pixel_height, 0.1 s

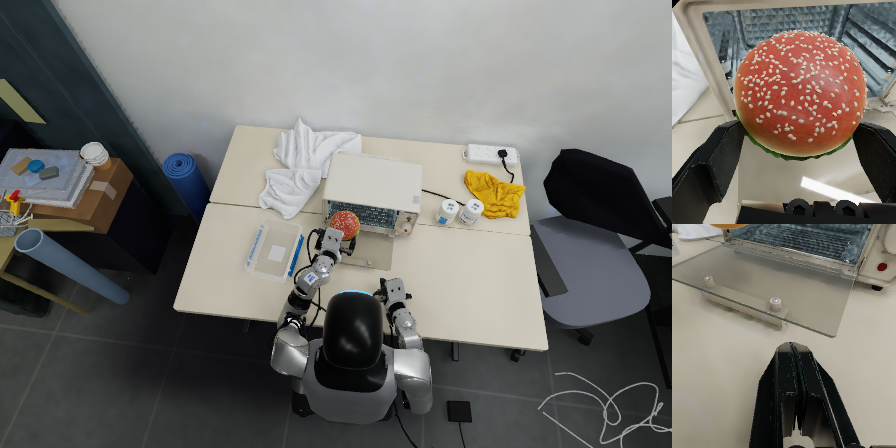R 159 1084 387, -29 36 89, 95 0 31, 0. L 32 1022 515, 35 34 87, 93 -2 -37, 77. Camera 1131, 1 88 47, 100 -2 0

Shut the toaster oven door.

L355225100504501500494
